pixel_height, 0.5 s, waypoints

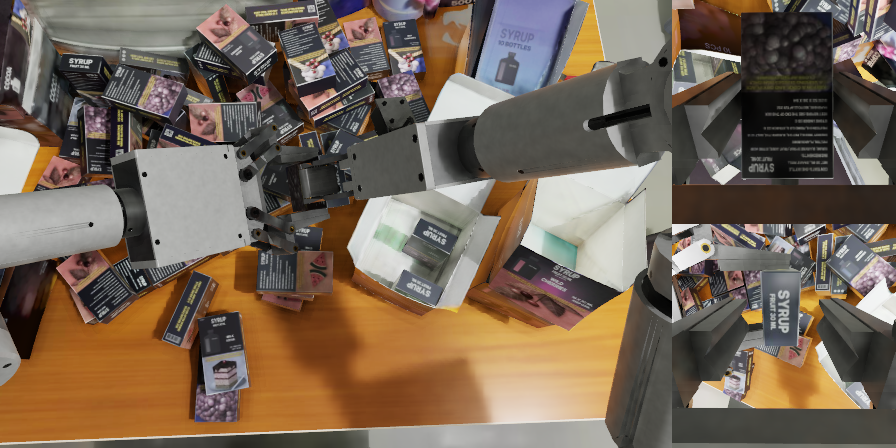R 16 481 183, -40 89 23, 90 33 28, 47. L -14 531 195, 65 67 36, -18 -33 93, 51. Camera 728, 2 96 28, 100 -2 0

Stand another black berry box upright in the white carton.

R338180239500500500492 L312185200500501500493
